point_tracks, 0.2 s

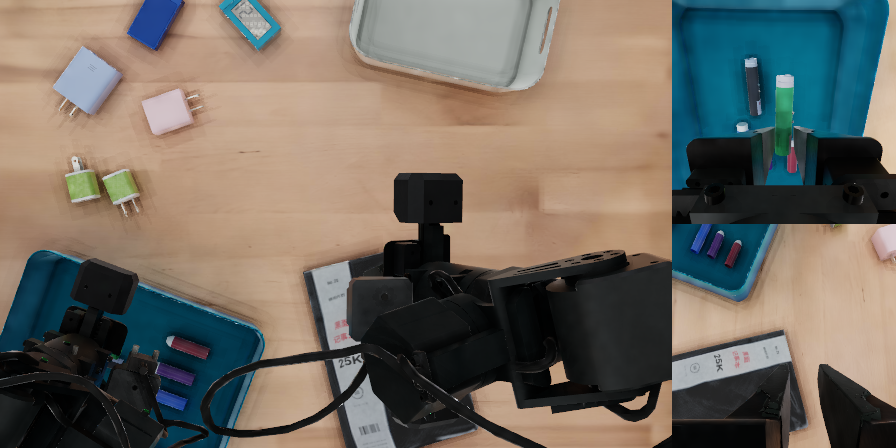R 34 52 650, -50 -5 87, 1 -100 -5, 16. L -229 122 780, 4 -3 100, 34 -94 -4, 14. Camera 858, 1 4 -100
0: (471.8, 307.3, 0.546)
1: (377.1, 308.8, 0.651)
2: (377.6, 265.5, 0.649)
10: (54.7, 374.8, 0.660)
11: (108.6, 331.7, 0.779)
12: (97.1, 364.3, 0.780)

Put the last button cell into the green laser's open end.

0: (471.9, 307.3, 0.546)
1: (377.5, 308.9, 0.651)
2: (377.8, 265.5, 0.649)
10: (60.2, 376.1, 0.663)
11: (107.5, 338.7, 0.782)
12: (100.6, 357.6, 0.783)
